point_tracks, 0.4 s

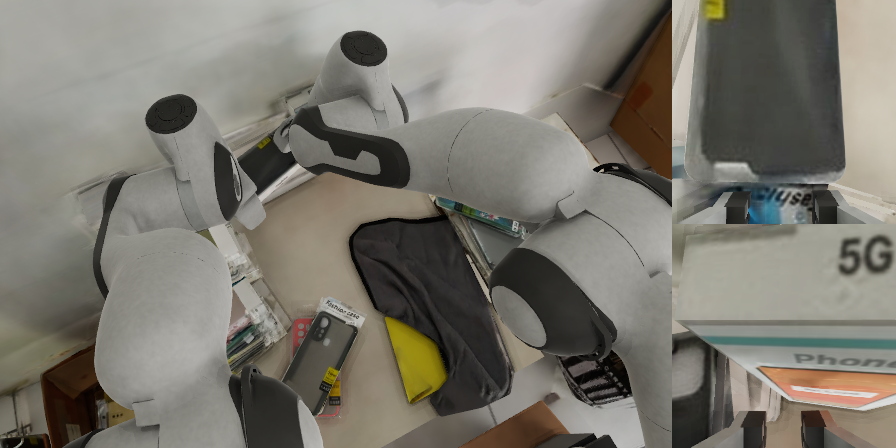R -36 -173 993, -27 28 92, 80 -47 37, 19. L -196 -52 937, 7 33 94, 69 66 -28, 33. Camera 962, 0 -39 -92
0: (333.9, 103.6, 0.882)
1: (309.2, 138.2, 0.986)
2: (325.7, 130.1, 1.000)
10: (208.5, 167.0, 0.824)
11: (237.8, 205.2, 0.929)
12: (219.3, 186.3, 0.944)

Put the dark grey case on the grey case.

0: (333.9, 103.6, 0.881)
1: (308.9, 138.3, 0.985)
2: (326.6, 129.7, 1.000)
10: (208.1, 166.3, 0.828)
11: (237.3, 204.3, 0.934)
12: (219.0, 185.9, 0.949)
